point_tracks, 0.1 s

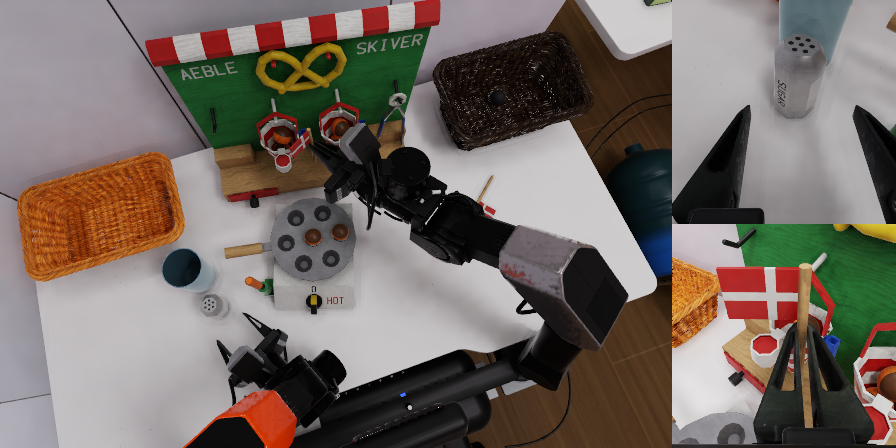R -31 -122 674, -79 -55 28, 61 -75 25, 5. L -182 198 760, -71 -56 42, 67 -72 17, 63. Camera 845, 0 -27 -96
0: (376.9, 187.9, 0.641)
1: (312.0, 154.3, 0.671)
2: (321.5, 143.6, 0.677)
10: (279.3, 379.0, 0.710)
11: (252.3, 314.7, 0.767)
12: (220.2, 349.5, 0.753)

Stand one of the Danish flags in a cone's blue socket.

0: (367.5, 185.7, 0.643)
1: (303.6, 148.6, 0.666)
2: (311.5, 140.4, 0.673)
10: (279.4, 379.0, 0.710)
11: (252.4, 314.6, 0.767)
12: (220.2, 349.6, 0.753)
